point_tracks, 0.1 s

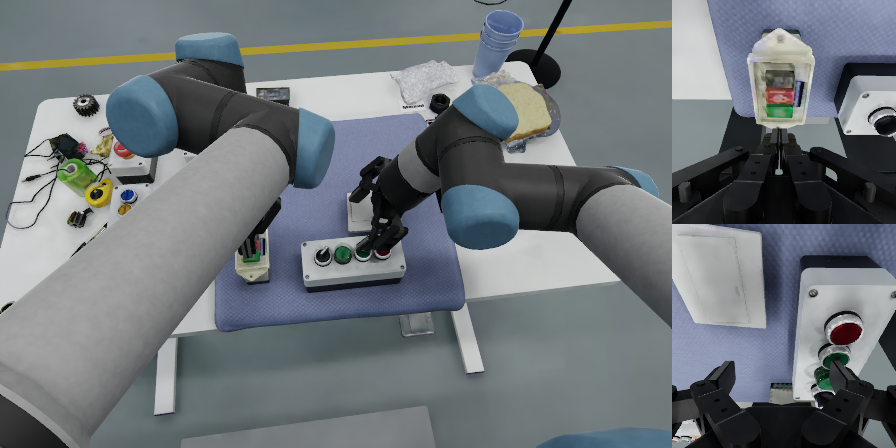R 39 -3 725, -51 46 73, 12 88 -47, 85. L -139 33 672, 5 85 53, 99 -10 6, 1. Camera 769, 1 -47 -88
0: (403.0, 184.6, 0.638)
1: (354.5, 195.8, 0.750)
2: (363.6, 250.1, 0.701)
10: (233.1, 175.7, 0.608)
11: (253.6, 244.7, 0.672)
12: (239.9, 246.0, 0.671)

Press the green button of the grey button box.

0: (401.7, 190.1, 0.650)
1: (354.1, 200.5, 0.762)
2: (363.1, 254.2, 0.713)
10: (233.1, 175.5, 0.608)
11: (253.3, 244.6, 0.672)
12: (240.2, 245.9, 0.671)
